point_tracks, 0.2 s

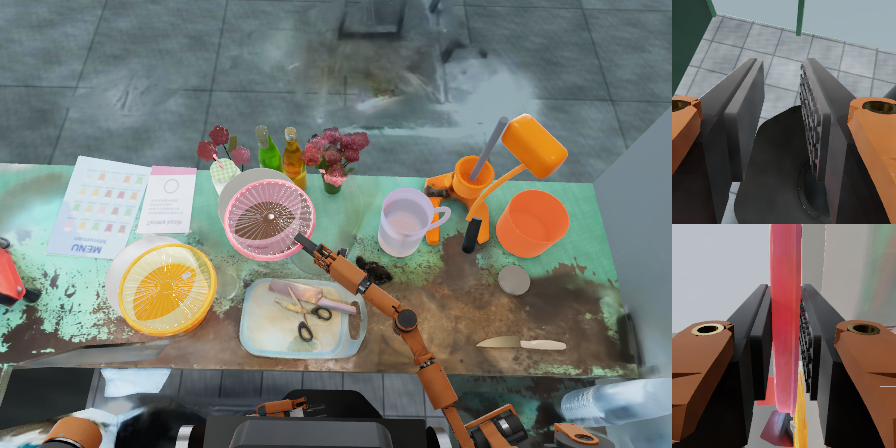R -88 43 1152, -79 -56 26, -2 44 90, 11. L -44 506 1222, 68 16 72, 24 87 -43, 18. Camera 1291, 2 -44 -90
0: (338.5, 268.6, 1.121)
1: (300.9, 238.3, 1.138)
2: (301.5, 243.4, 1.166)
10: (285.8, 418.7, 1.136)
11: (321.1, 419.8, 1.214)
12: (317.9, 404.9, 1.230)

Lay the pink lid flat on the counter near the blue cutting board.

0: (354.3, 271.6, 1.095)
1: (314.4, 243.1, 1.116)
2: (314.6, 246.3, 1.134)
10: (285.8, 418.7, 1.136)
11: (321.2, 419.9, 1.214)
12: (317.9, 404.9, 1.230)
